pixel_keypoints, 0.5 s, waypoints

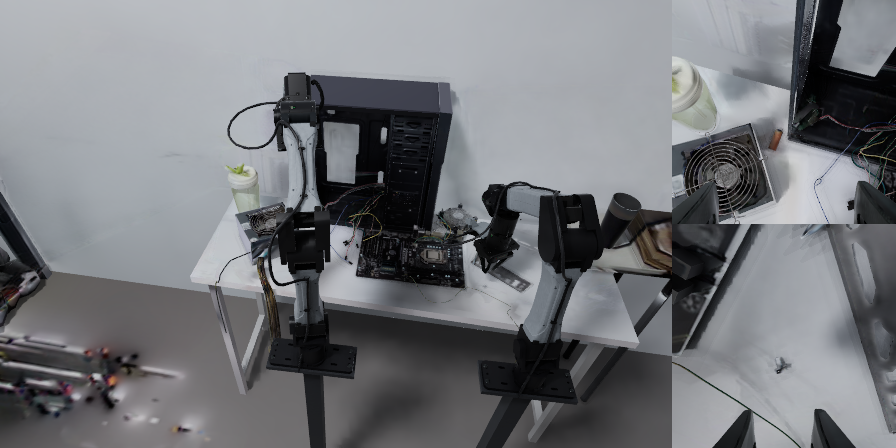R 418 117 1225, -2 75 66, 92 -25 31, 25. L -92 -206 1105, -10 1 100, 99 -9 10, 57. Camera 979, 0 -74 -67

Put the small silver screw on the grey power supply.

R662521507646571507656565505 L465358498477371498449375498
